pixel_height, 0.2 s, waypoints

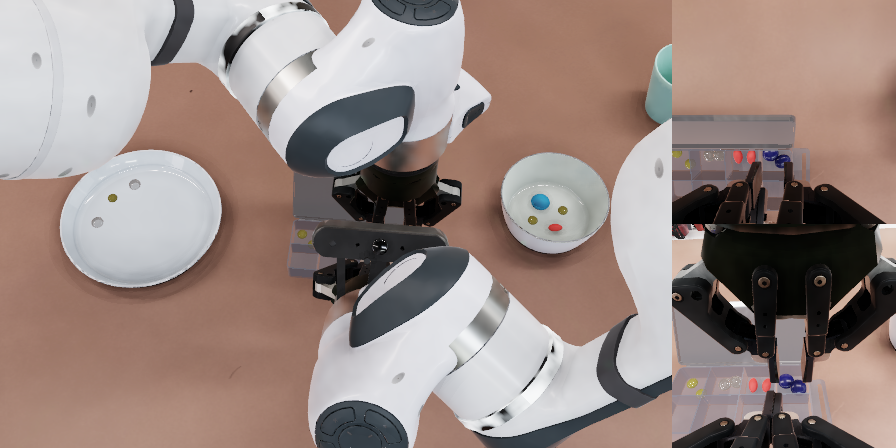R 29 825 448, 8 62 78, 100 0 -10, 1. L 47 810 479, -1 100 1, 100 1 -10, 23. Camera 854, -2 86 52, 100 2 0

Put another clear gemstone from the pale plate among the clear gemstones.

R378261029500500500499 L351220058500500500507
